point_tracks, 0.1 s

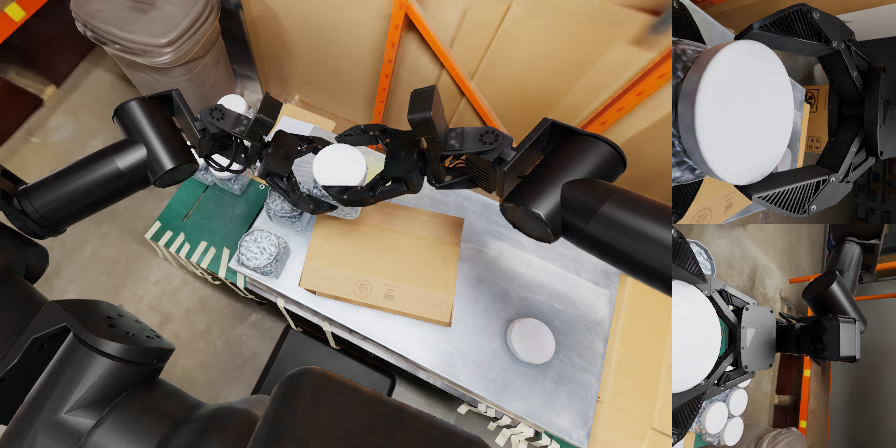R -13 -100 543, -88 -5 46, 23 -92 33, 90. L 17 -69 607, 88 36 32, -25 91 -33, 92. Camera 914, 0 -33 -94
0: (396.4, 163.1, 0.488)
1: (320.6, 194.1, 0.525)
2: (335.6, 139.2, 0.561)
10: (286.7, 161.8, 0.569)
11: (337.4, 214.4, 0.589)
12: (351.6, 163.6, 0.626)

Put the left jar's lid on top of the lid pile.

0: (400.0, 151.2, 0.490)
1: (328.4, 179.2, 0.531)
2: (333.2, 143.8, 0.554)
10: (290.6, 152.3, 0.568)
11: (340.8, 199.9, 0.590)
12: (353.3, 168.3, 0.613)
